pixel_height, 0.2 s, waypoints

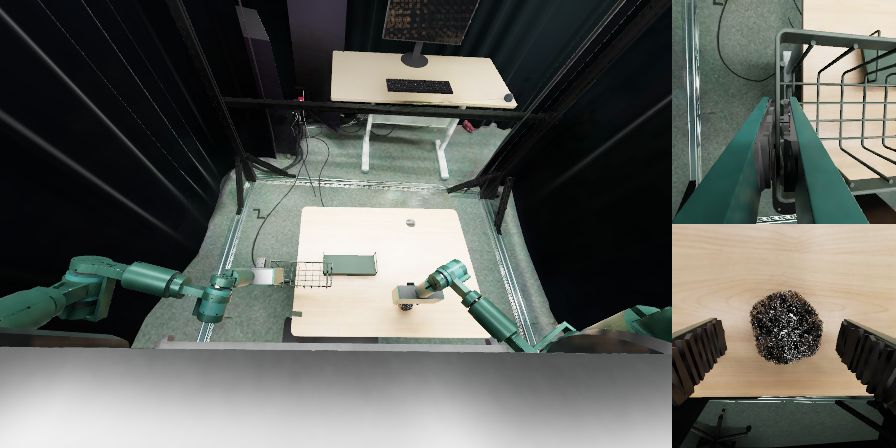R 298 926 167, 0 100 0, 100 0 0, 79. L -220 803 238, 9 94 33, 100 -9 -2, 6. Base. Camera 987, 2 88 48, 100 -2 0

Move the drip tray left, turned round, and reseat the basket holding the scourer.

R406302054500500500501 L269274184500500500494
